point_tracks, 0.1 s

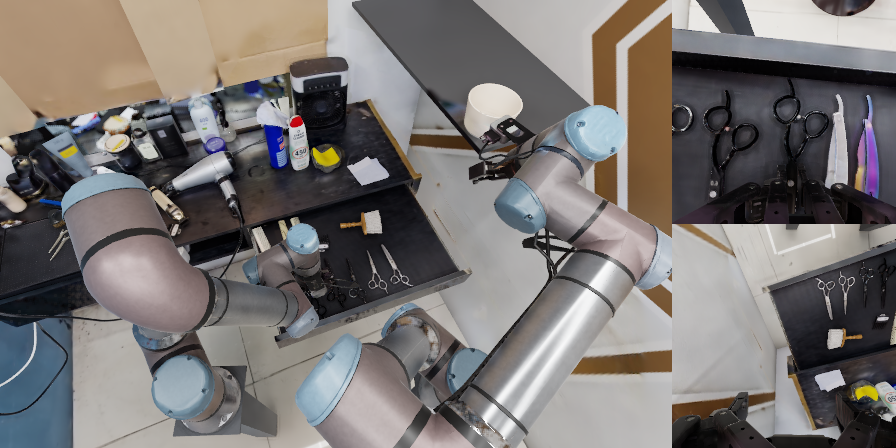R 350 -101 812, -3 8 100, -100 1 -3, 88. L -77 205 1130, 1 55 83, -91 35 -23, 13. Camera 1035, 1 -54 -84
0: (523.3, 165.5, 0.692)
1: (517.8, 178.3, 0.813)
2: (470.0, 178.4, 0.810)
10: (308.1, 273.1, 1.030)
11: (305.9, 292.4, 1.126)
12: (315.9, 288.2, 1.133)

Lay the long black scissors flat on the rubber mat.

10: (307.4, 270.3, 1.018)
11: (307.3, 289.2, 1.116)
12: (313.3, 286.7, 1.120)
